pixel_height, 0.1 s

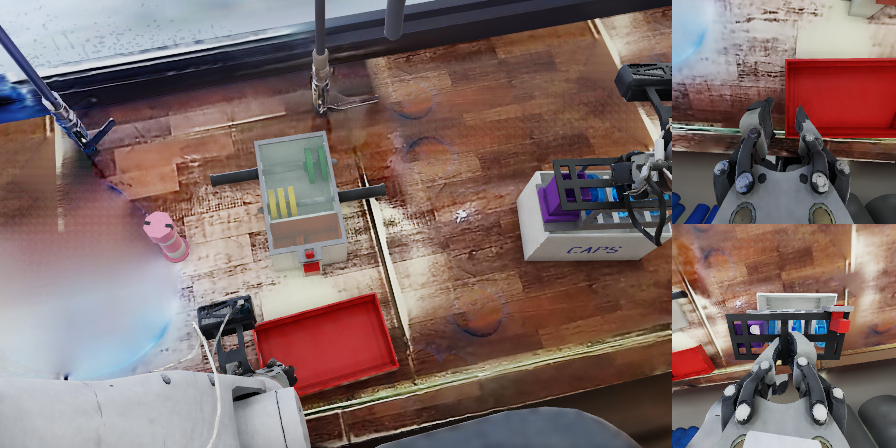R 371 669 343, -1 92 40, 100 -1 4, 8. L -106 831 124, -12 91 40, 96 0 27, 27. Camera 898, 0 92 38, 100 0 0

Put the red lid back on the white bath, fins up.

R636172229499502500492 L260370066500500500499
